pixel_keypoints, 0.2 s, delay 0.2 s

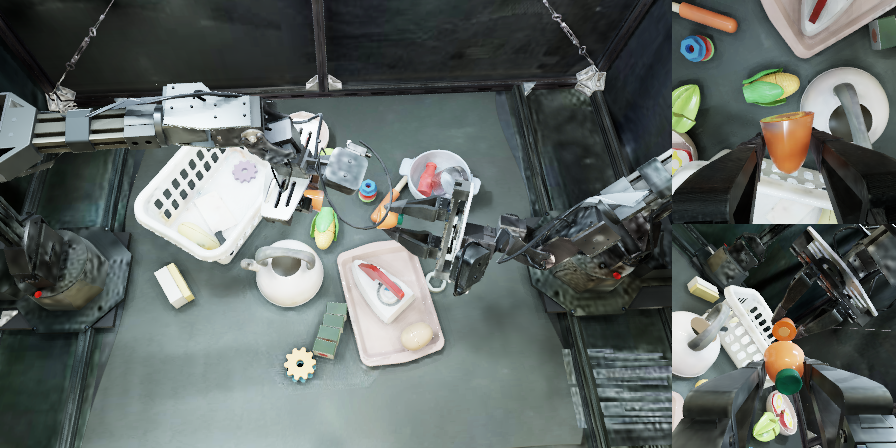R 81 -8 729, -96 -20 17, 9 -87 -48, 28. L -40 -40 759, 28 37 88, -27 92 -30, 27. Camera 862, -2 -44 -90

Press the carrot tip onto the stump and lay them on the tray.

R634517501552505494555481508 L478455447510503463512470454
